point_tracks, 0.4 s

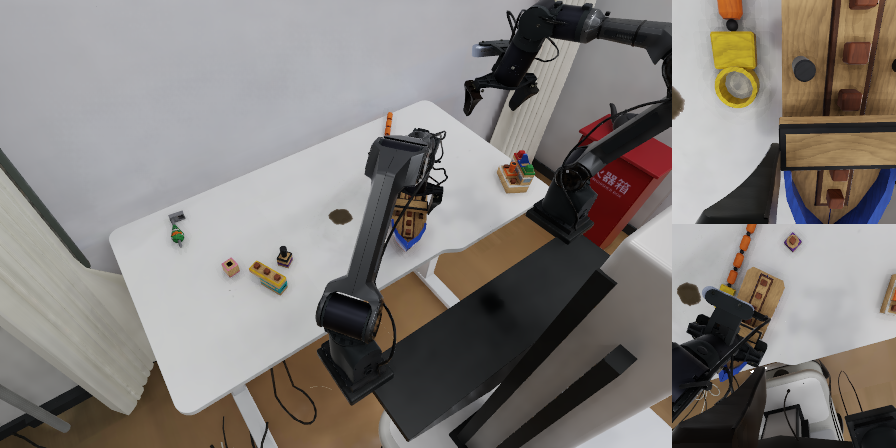R 356 -270 973, -12 54 84, 96 -16 24, 114. L 199 -46 1135, -1 64 77, 99 12 -9, 95. Camera 932, 0 -64 -77
0: (515.9, 61.7, 0.872)
1: (465.2, 109.1, 0.956)
2: (515.8, 103.8, 0.989)
10: (417.3, 174.0, 1.043)
11: (431.8, 209.3, 1.130)
12: (388.8, 204.2, 1.140)

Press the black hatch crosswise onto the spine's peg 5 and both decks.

0: (516.0, 61.7, 0.872)
1: (465.1, 109.1, 0.956)
2: (516.0, 103.8, 0.989)
10: (417.7, 176.2, 1.039)
11: (424.6, 211.0, 1.127)
12: (396.8, 207.5, 1.134)
